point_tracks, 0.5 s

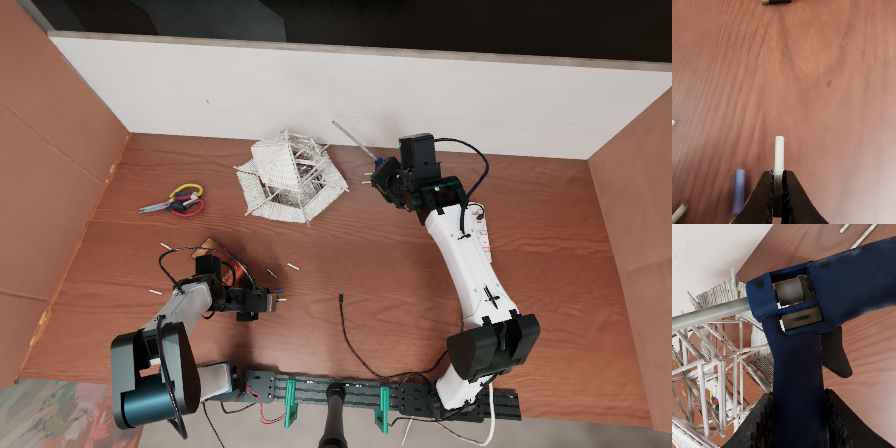R 99 -107 759, -36 -23 90, 64 64 42, 23. L -167 202 852, 74 18 65, 1 96 -27, 3. Camera 914, 0 -40 -92
0: (405.4, 185.3, 0.650)
1: (372.0, 172.8, 0.750)
2: (382.7, 185.6, 0.768)
10: (231.1, 298.5, 0.774)
11: (273.6, 304.1, 0.849)
12: (274.0, 295.2, 0.855)

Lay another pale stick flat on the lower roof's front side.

0: (405.4, 185.3, 0.650)
1: (374.9, 176.3, 0.755)
2: (379.9, 182.2, 0.763)
10: (232.8, 281.9, 0.747)
11: (274.1, 280.7, 0.836)
12: (272.4, 273.4, 0.842)
